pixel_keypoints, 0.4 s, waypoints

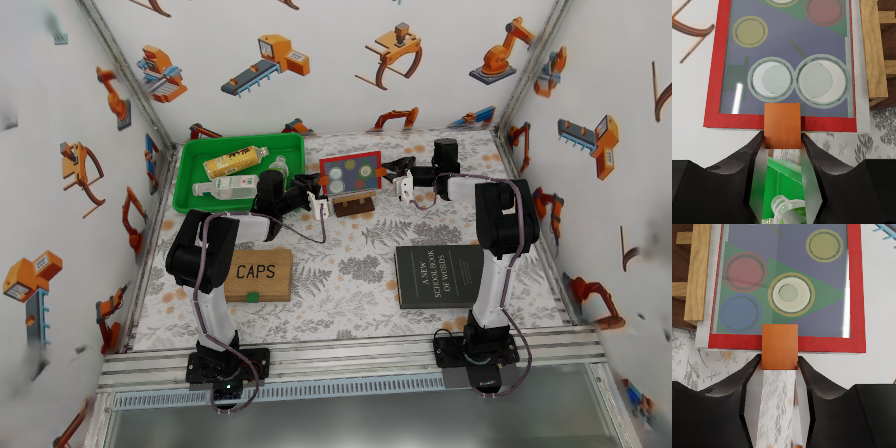R 144 -155 1073, -93 -7 36, -12 -86 -49, 25. L -50 -123 1049, 77 -41 49, 13 85 51, 25. Camera 950, -2 -52 -85

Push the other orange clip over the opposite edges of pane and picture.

R590422501549425496548416508 L448461503483443497482433510
